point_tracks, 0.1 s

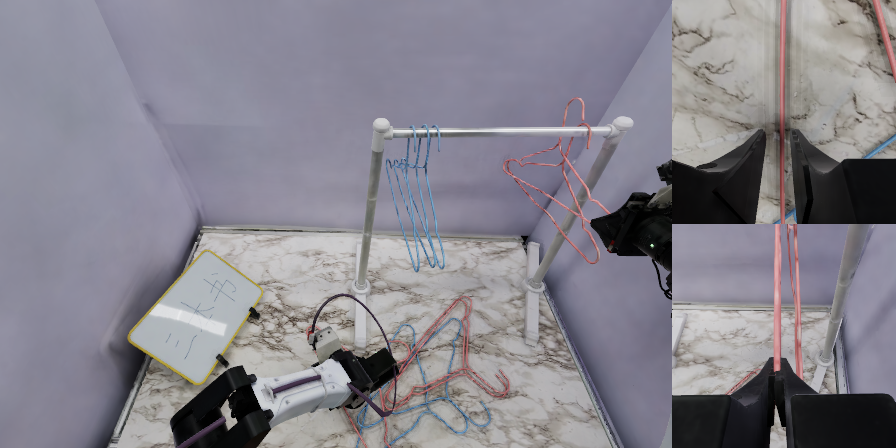R 476 -5 619, -2 -52 85, 100 1 3, 4. L -4 391 819, -26 24 94, 88 -35 33, 23. Camera 896, 1 -69 -72
0: (655.4, 262.5, 0.517)
1: (594.8, 221.0, 0.619)
2: (607.9, 221.1, 0.620)
10: (349.5, 401.2, 0.707)
11: (342.5, 384.4, 0.826)
12: (326.4, 393.7, 0.812)

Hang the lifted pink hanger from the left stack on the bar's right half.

0: (654.4, 274.5, 0.518)
1: (596.3, 226.8, 0.615)
2: (607.4, 226.4, 0.615)
10: (351.8, 400.8, 0.714)
11: (344.1, 384.8, 0.833)
12: (328.5, 393.7, 0.819)
